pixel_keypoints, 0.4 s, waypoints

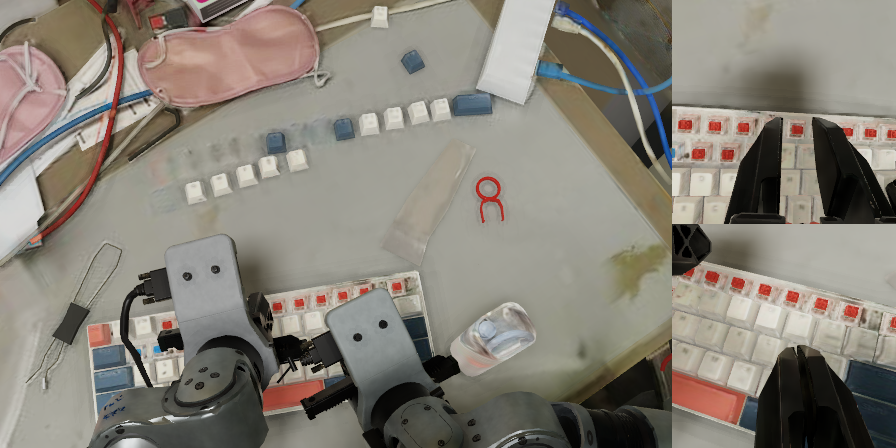R 10 99 673, -36 -35 86, 89 -40 21, 0. L -75 67 666, 1 -33 95, 97 -23 -9, 17. Camera 715, 0 -29 -96

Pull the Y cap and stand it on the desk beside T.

R576797503504688505525672504 L381781495424655495387667495
